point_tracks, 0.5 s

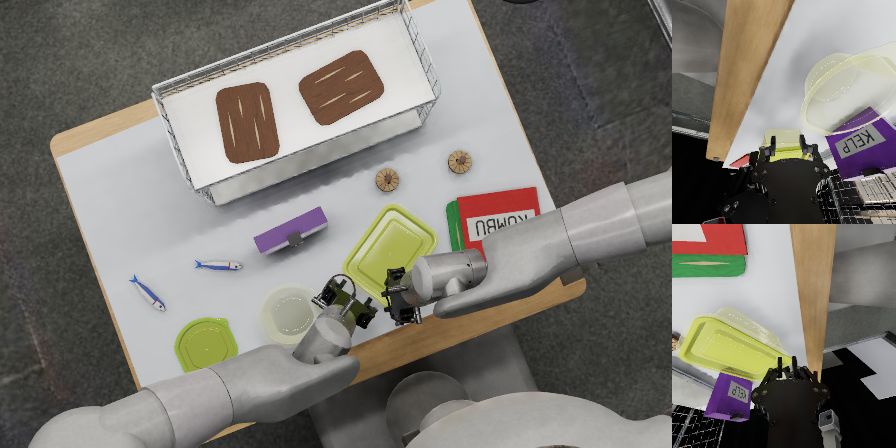R 89 125 1302, -23 23 95, 18 97 -19, 18. L 29 119 1316, 20 -21 96, -82 -57 5, 44. Camera 1378, 0 -8 -100
0: (414.7, 289.8, 1.188)
1: (388.5, 289.3, 1.305)
2: (392.9, 312.1, 1.298)
10: (338.7, 319.5, 1.201)
11: (337.4, 284.9, 1.318)
12: (369.2, 307.2, 1.314)

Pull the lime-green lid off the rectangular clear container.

0: (412.7, 277.0, 1.160)
1: (388.4, 292.6, 1.273)
2: (391.0, 304.6, 1.267)
10: (337.9, 319.4, 1.203)
11: (336.2, 284.8, 1.320)
12: (367.8, 306.9, 1.317)
